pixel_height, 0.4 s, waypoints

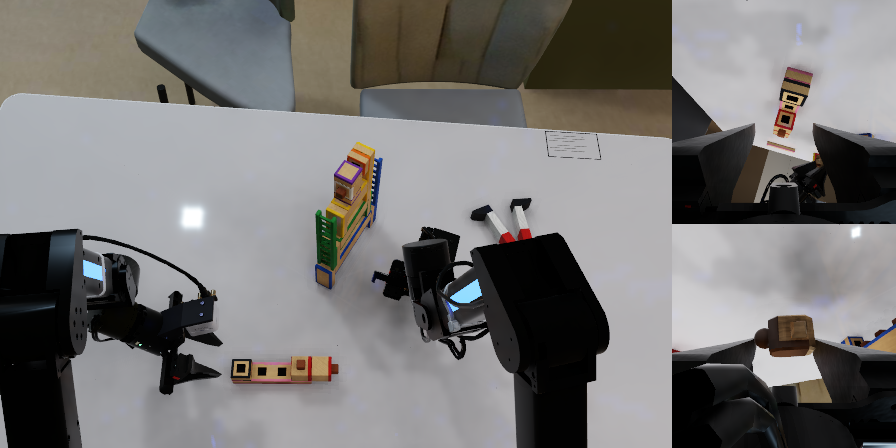R 152 961 448, 6 82 57, -95 -12 28, 53. L -179 940 313, 71 70 -12, -9 25 96, 54. Camera 1023, 1 86 50, 100 -1 0

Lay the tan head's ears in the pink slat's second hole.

R400290094515442497459 L229349111478493502501
